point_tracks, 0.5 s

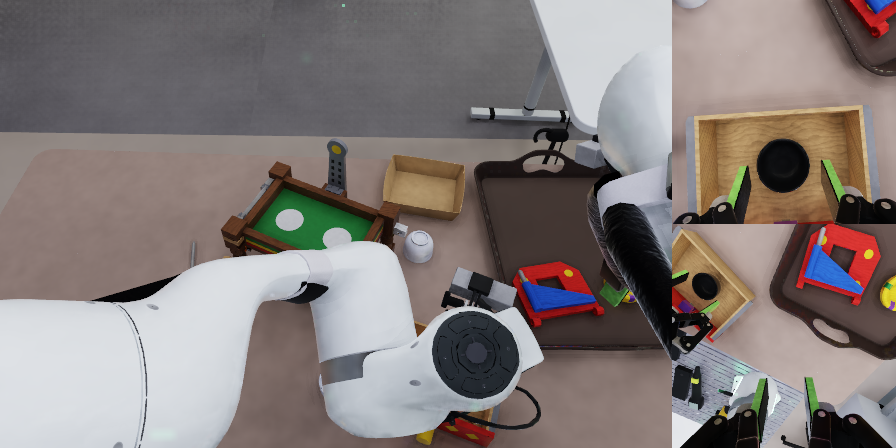R 343 74 610, -4 71 70, 88 -31 36, 38. L 157 207 731, 14 31 94, 93 29 -23, 67. Camera 743, 0 -63 -78
0: (676.7, 213.5, 0.525)
1: (608.3, 295.3, 0.599)
2: (641.1, 278.3, 0.620)
10: (452.5, 365.0, 0.618)
11: (476.8, 380.5, 0.721)
12: (416.9, 358.8, 0.741)

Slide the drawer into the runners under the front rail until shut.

0: (676.7, 213.5, 0.525)
1: (608.5, 295.2, 0.599)
2: (641.0, 278.3, 0.620)
10: (430.7, 352.3, 0.585)
11: (439.0, 384.9, 0.683)
12: (406.7, 367.4, 0.697)
